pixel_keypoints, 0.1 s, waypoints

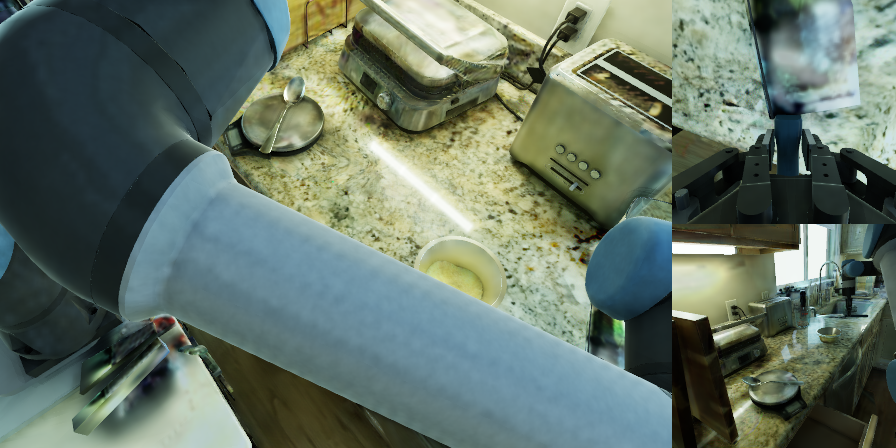R 313 222 478, -11 58 81, 86 46 -21, 25. Camera 620, 0 -55 -83

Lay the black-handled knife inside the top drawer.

R857746480767779479784794490
